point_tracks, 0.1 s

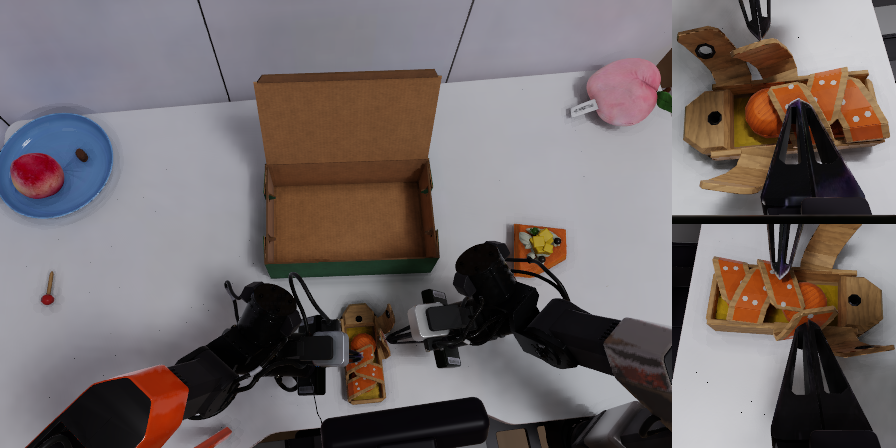R 84 167 796, -81 32 49, -15 -93 34, 0. L 28 195 801, 83 18 53, 1 95 -32, 0. Camera 870, 0 -34 -94
0: (471.6, 320.0, 0.737)
1: (395.7, 346.0, 0.792)
2: (393.0, 332.2, 0.799)
10: (282.7, 353.6, 0.737)
11: (355.3, 364.8, 0.798)
12: (355.1, 350.7, 0.804)

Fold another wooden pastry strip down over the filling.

0: (457.2, 322.4, 0.736)
1: (382.6, 349.3, 0.791)
2: (379.9, 335.5, 0.798)
10: (283.0, 354.0, 0.739)
11: (354.2, 366.6, 0.800)
12: (354.0, 352.6, 0.807)
